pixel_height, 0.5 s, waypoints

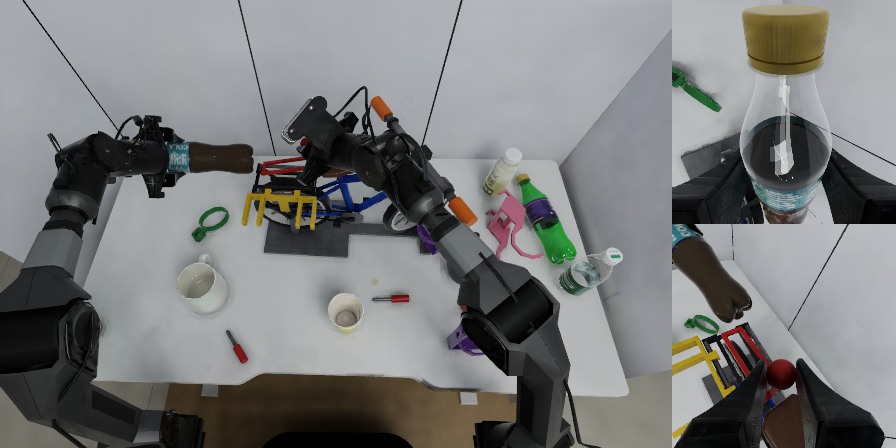R -58 536 468, -53 58 62, 59 -26 76, 24. L -320 586 483, 16 76 63, 5 -64 76, 54. Camera 850, -1 87 49, 100 1 0

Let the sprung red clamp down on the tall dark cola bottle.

R324147309471506523496 L177157263500499500490
